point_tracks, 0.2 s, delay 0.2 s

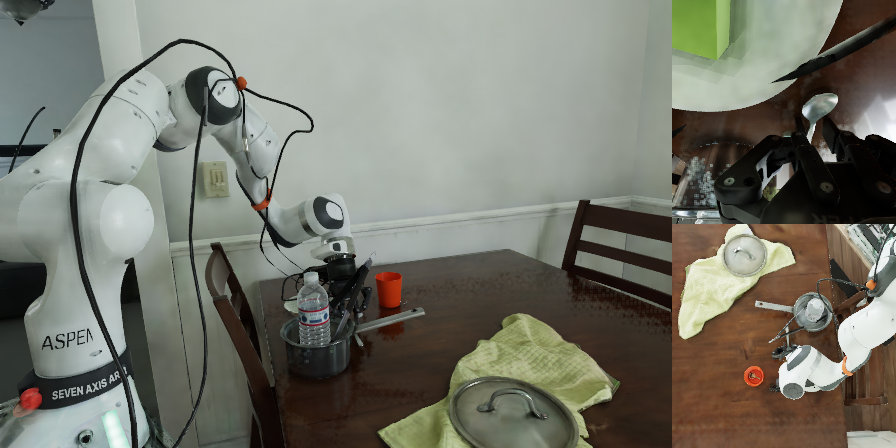R 38 251 1013, 16 93 -33, 97 -8 24, 27. Camera 478, -5 -98 -21
0: (343.4, 277.9, 1.053)
1: (342.1, 326.5, 1.008)
2: (360.3, 323.9, 1.019)

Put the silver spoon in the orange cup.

0: (343.6, 279.8, 1.050)
1: (343.4, 328.4, 1.002)
2: (361.7, 325.4, 1.013)
